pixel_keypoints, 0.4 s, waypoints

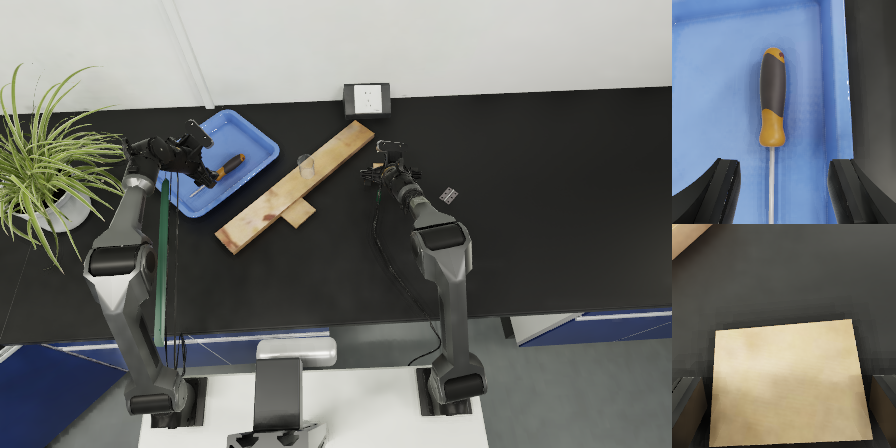R 149 -144 1155, 1 -21 98, 100 4 0, 78. L -337 -149 1029, 21 -3 98, 70 70 -13, 46. Camera 968, 0 -47 -88

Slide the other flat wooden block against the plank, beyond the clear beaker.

R553428504521435491548419509 L342406500380428499361399500
